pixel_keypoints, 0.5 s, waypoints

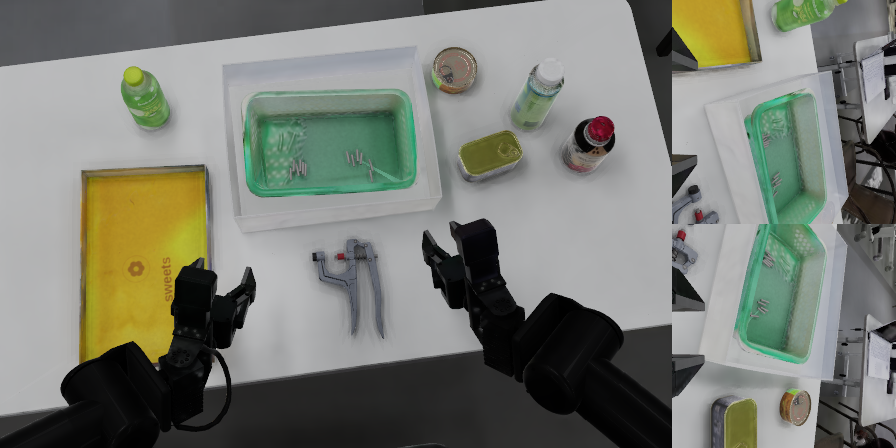R 157 19 1265, -29 -56 77, 94 -33 11, 34. L -162 69 1245, 16 -62 77, 98 18 -5, 63. Camera 1368, 0 -27 -96

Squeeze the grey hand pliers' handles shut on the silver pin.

R649620493598551493635531493 L366659500417579500361563500
